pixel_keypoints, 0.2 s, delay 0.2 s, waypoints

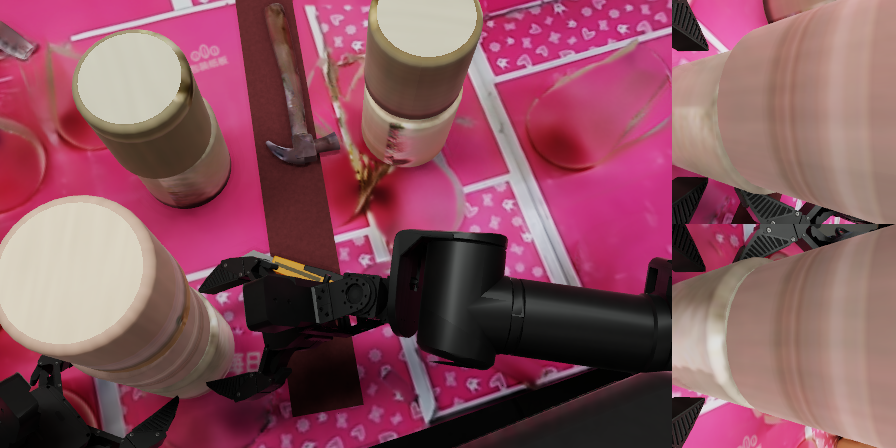R -166 142 808, -82 30 49, -15 -94 31, 108. L -219 166 801, 59 -38 71, 70 68 -22, 108. Camera 870, 0 -31 -95

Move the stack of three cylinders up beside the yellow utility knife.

R430646489359758489351602490 L243782494365755493295637495
